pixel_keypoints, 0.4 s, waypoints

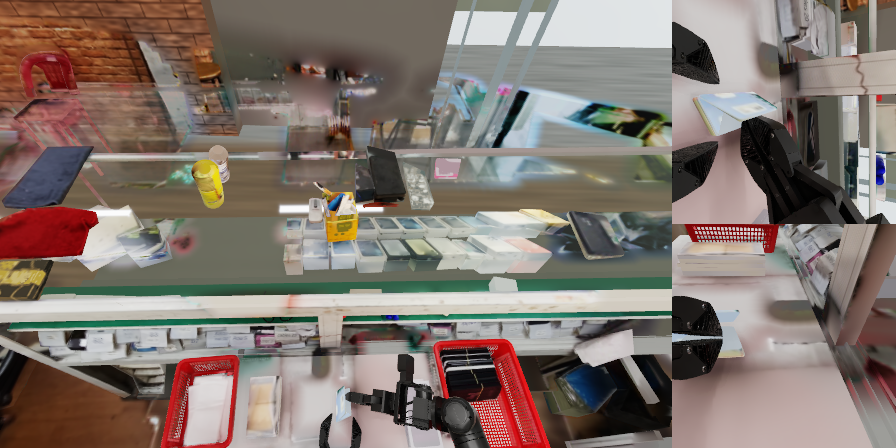R 37 526 995, -73 23 65, 66 48 57, 1. L 19 573 967, 14 -50 86, 99 12 -9, 59. Camera 1130, 0 -62 -78

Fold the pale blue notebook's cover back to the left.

R543764495508754494516758504 L488853459510789462480781464
